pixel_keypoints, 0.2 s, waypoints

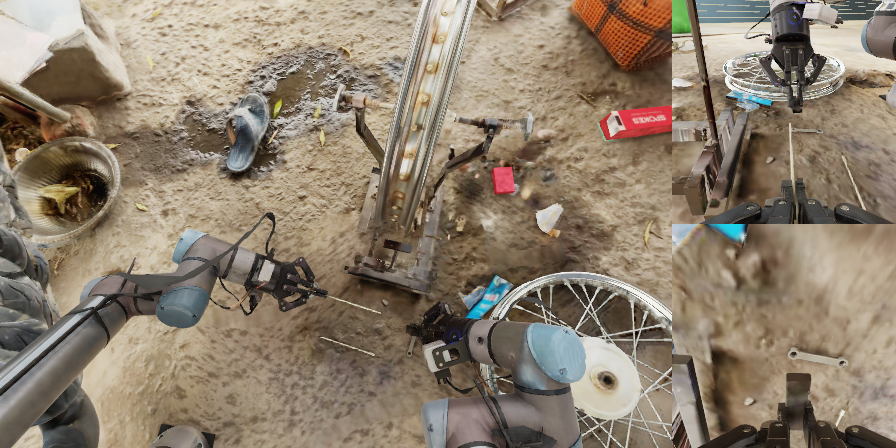R 183 242 722, -46 19 87, -16 95 -28, 14. L -35 162 743, 87 38 31, -30 92 -26, 4. Camera 851, -7 -30 -95

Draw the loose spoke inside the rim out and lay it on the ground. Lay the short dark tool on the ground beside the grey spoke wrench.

R600717506561705496563719501 L448632512494659508497648506
